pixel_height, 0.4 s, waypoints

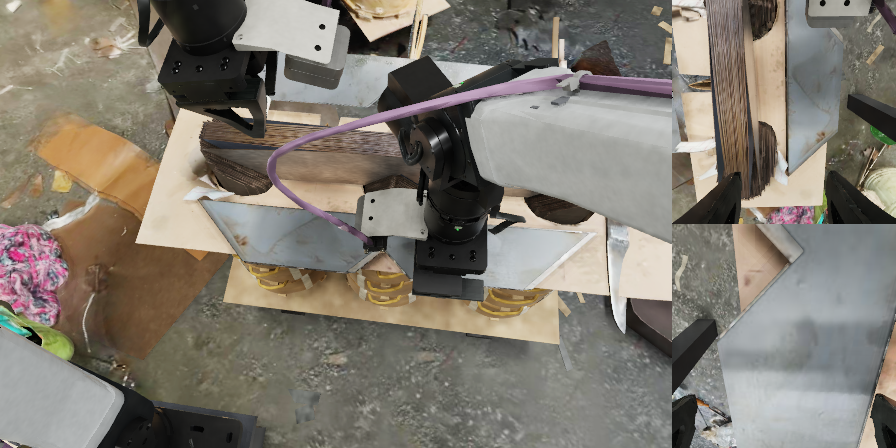R 83 516 183, 2 100 -3, 13 3 99, 90. L -96 341 265, 16 99 -6, -14 -4 -99, 43. Camera 542, -7 92 39, 100 8 0

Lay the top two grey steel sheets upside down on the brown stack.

R441248024502502502500 L259104201499500500499
